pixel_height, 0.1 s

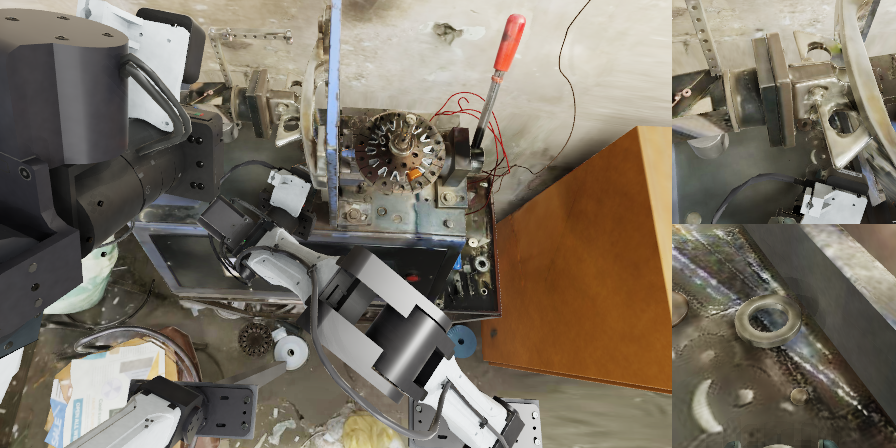R -52 697 272, 42 44 80, 89 0 -47, 22. L -129 343 200, 16 68 71, 98 -1 -21, 0. Camera 710, 0 96 28, 100 0 0

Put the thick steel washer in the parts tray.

R306183039500500500496 L201122366500500500500
